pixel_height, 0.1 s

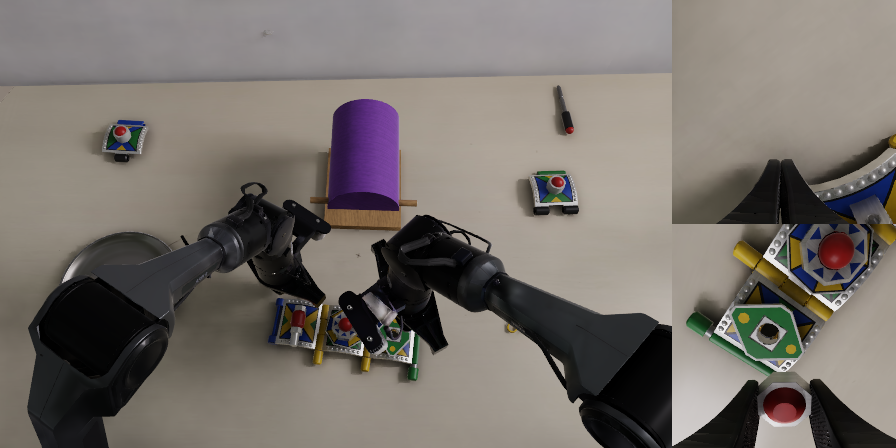R 75 776 228, 1 100 0, -46 1 89, 28. L -105 844 293, 1 100 -1, 79 -2 -62, 0. Camera 872, -2 90 43, 100 3 0

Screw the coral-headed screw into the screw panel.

R398322086500487500472 L285287020501502501500
